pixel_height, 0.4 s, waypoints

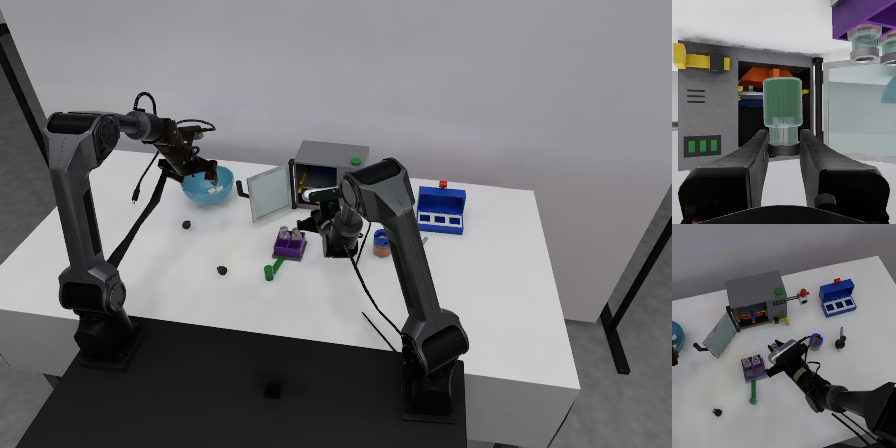R -34 768 940, -19 37 91, -98 0 -20, 22. L -359 734 1038, 11 89 45, -99 4 16, 86. Camera 888, 0 65 76, 100 0 0

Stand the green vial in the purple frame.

R295222104501502503493 L198179155500500500501
